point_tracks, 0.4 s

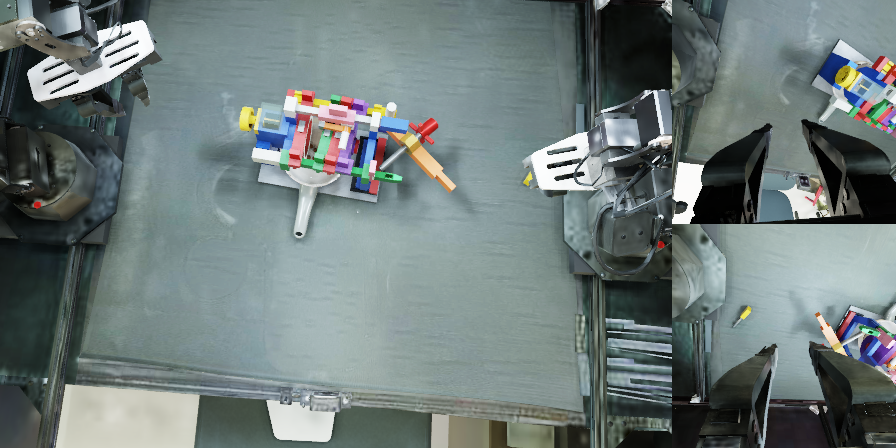R 278 -55 800, -13 23 97, -97 17 -17, 28. L -267 -156 818, 14 20 97, 92 -39 -6, 25. Camera 1031, 0 -23 -97
0: (603.9, 148.9, 0.684)
1: (570.2, 178.1, 0.803)
2: (536.1, 184.0, 0.796)
10: (83.2, 63.5, 0.702)
11: (148.0, 98.0, 0.817)
12: (116.8, 111.7, 0.820)

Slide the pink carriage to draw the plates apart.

0: (604.2, 148.9, 0.684)
1: (570.5, 178.0, 0.804)
2: (536.2, 184.0, 0.796)
10: (86.0, 65.7, 0.709)
11: (148.1, 99.8, 0.824)
12: (116.1, 112.8, 0.826)
